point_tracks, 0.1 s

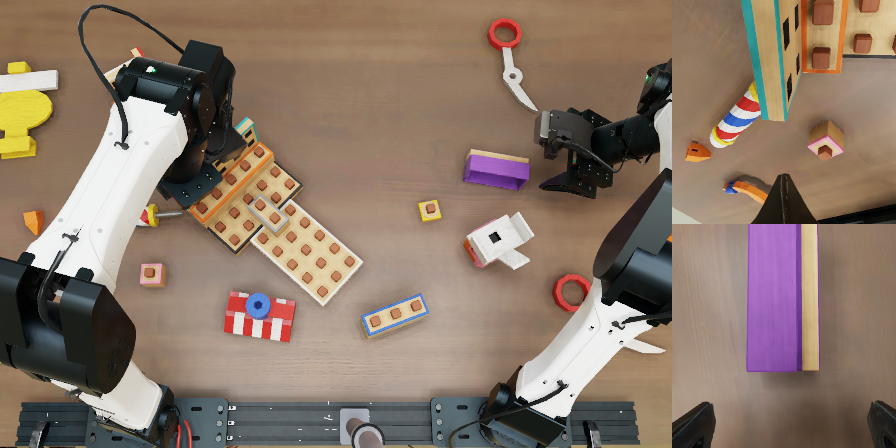R 336 -96 893, -49 15 86, 18 -95 27, 77. L -225 -49 782, -32 31 90, 67 74 -1, 0. Camera 896, 1 -29 -96
0: (620.3, 141.7, 0.790)
1: (547.6, 191.5, 0.880)
2: (552.5, 134.9, 0.906)
10: (179.3, 151.7, 0.675)
11: (177.4, 193.7, 0.782)
12: (167.7, 182.9, 0.782)

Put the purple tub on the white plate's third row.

0: (619.3, 142.5, 0.789)
1: (546.2, 192.7, 0.877)
2: (550.8, 136.7, 0.905)
10: (179.4, 151.7, 0.675)
11: (177.5, 193.6, 0.782)
12: (167.7, 182.9, 0.782)
